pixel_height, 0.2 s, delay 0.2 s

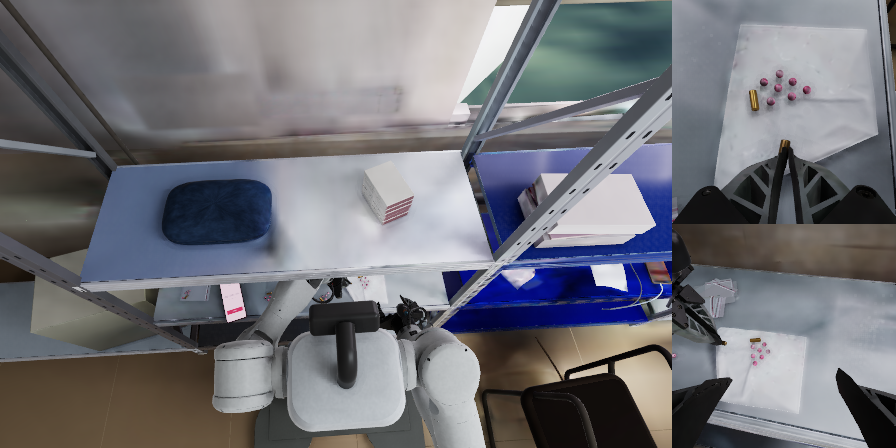R 187 1195 341, -21 58 79, 97 1 25, 82. L 50 1295 437, 48 87 8, 16 0 -99, 6. Camera 1329, 0 88 47, 100 0 0

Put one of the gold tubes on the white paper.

L356282023501501499494
